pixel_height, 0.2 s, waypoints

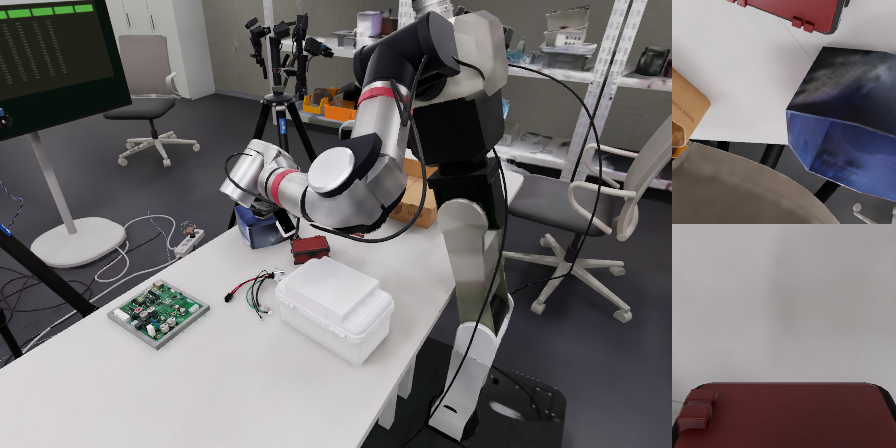R 57 629 1055, -4 100 -3, 95 2 -32, 72. L -142 499 898, 9 69 72, -87 41 -28, 45. Camera 745, 0 53 85, 100 0 0

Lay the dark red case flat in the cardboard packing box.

R343203158489516513459 L279203244500500500455
